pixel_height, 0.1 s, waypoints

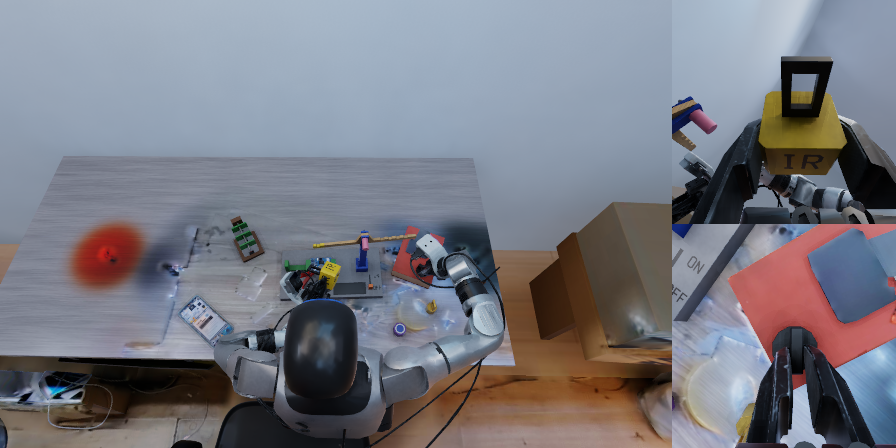R 230 981 412, -30 90 31, 78 4 63, 9. L -31 813 328, 45 -80 39, -30 -54 -78, 46. Camera 1049, -2 87 50, 100 2 0

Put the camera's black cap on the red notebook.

R426268069501502498491 L329275236500501499456
